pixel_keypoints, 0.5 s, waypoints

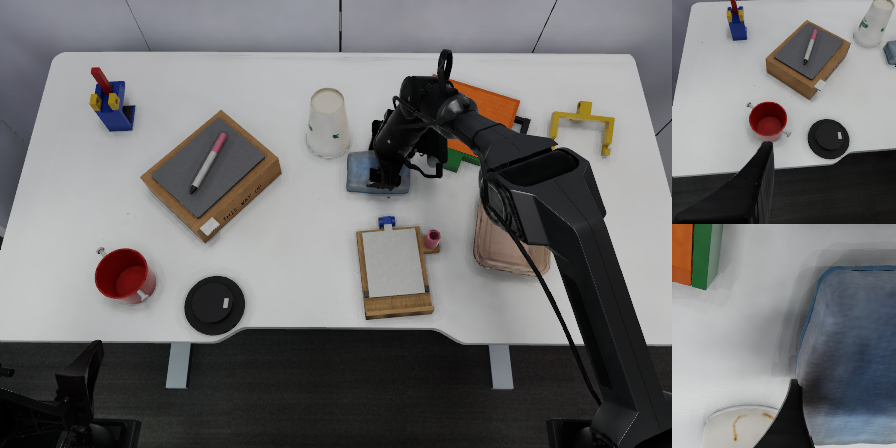R 72 -100 937, -27 36 89, -8 92 -39, 68. L -283 119 498, 9 -46 88, 100 6 -7, 100. Camera 857, -1 -39 -92

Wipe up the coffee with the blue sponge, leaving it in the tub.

R599353427567386434582447436 L125845500
